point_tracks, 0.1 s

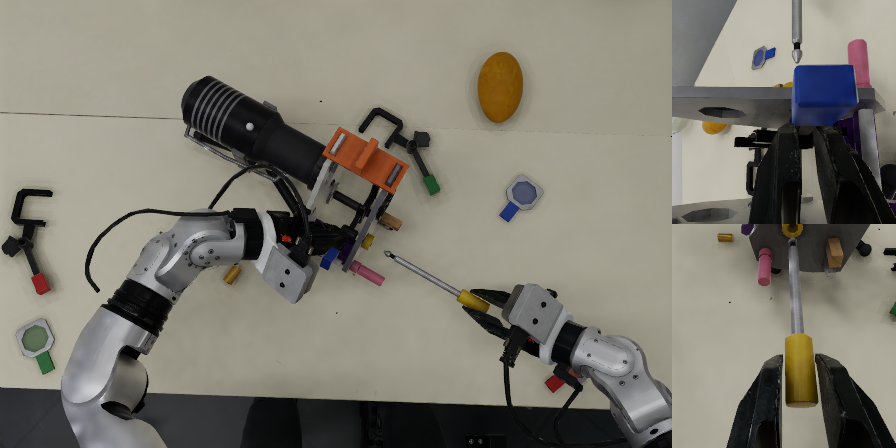R 170 96 733, -74 -31 59, 51 -84 20, 16. L 2 18 743, 87 2 49, -33 76 56, 8. Camera 840, 0 -25 -97
0: (570.9, 344.7, 0.662)
1: (468.3, 315.4, 0.729)
2: (481.7, 290.2, 0.737)
10: (246.5, 238.4, 0.684)
11: (334.2, 247.0, 0.751)
12: (341.6, 230.3, 0.735)

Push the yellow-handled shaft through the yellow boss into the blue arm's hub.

0: (570.8, 344.7, 0.662)
1: (471.2, 310.0, 0.731)
2: (478.7, 295.8, 0.735)
10: (249.1, 237.9, 0.682)
11: (337.5, 244.9, 0.748)
12: (343.1, 233.0, 0.736)
